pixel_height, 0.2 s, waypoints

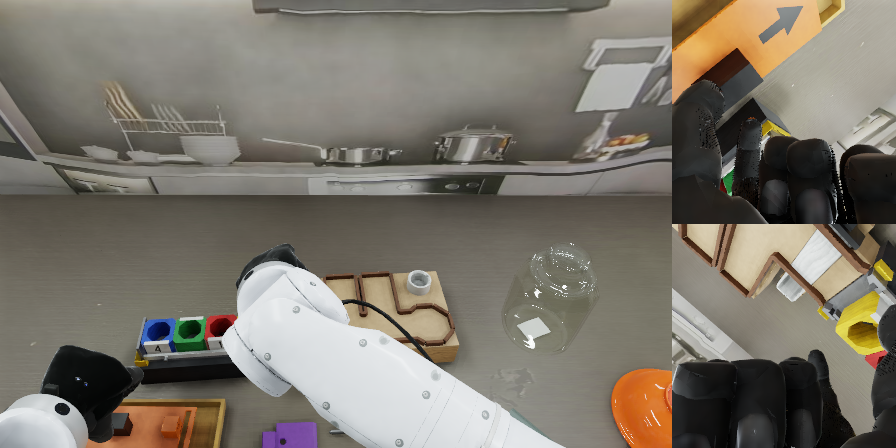R -76 552 416, 0 100 -1, 11 -1 -99, 51, tips -31 -123 179, -33 -191 180, -13 -137 112, 2 -131 102, 13 -132 90. L -274 595 293, 1 100 6, -5 -5 100, 30, tips -1 131 183, -3 176 182, 2 139 117, 13 138 107, 27 128 86. Camera 682, 1 68 73, 100 -1 0

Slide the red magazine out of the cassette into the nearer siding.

R253314121500499500504i500500500 L111411088500500500504t501501500
